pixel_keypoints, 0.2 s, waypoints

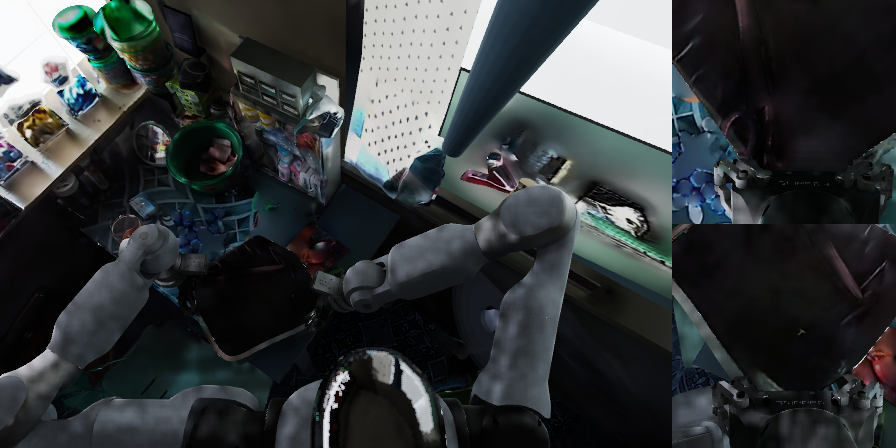R -72 211 1166, -45 28 85, 23 -88 41, 95. L -344 182 1178, 9 42 90, -2 91 -42, 98. Camera 1269, -1 -42 -91

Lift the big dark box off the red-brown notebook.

R486617487458656487468595485 L353592493368645495376582491
